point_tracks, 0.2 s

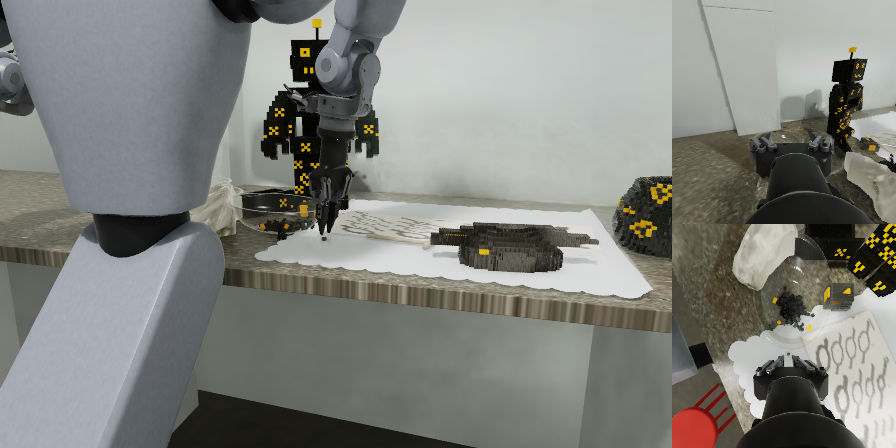R -20 8 984, -11 94 32, 66 -17 73, 19. L -464 -239 1176, 50 8 86, 85 14 -51, 90. Camera 270, 0 -97 -24
0: (332.5, 166.1, 0.946)
1: (318.4, 230.2, 0.970)
2: (332.3, 226.6, 0.999)
10: (80.0, 102.6, 1.073)
11: (145.6, 118.7, 1.148)
12: (114.0, 117.0, 1.204)

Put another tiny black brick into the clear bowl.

0: (332.8, 167.9, 0.949)
1: (318.9, 231.8, 0.973)
2: (332.6, 228.1, 1.002)
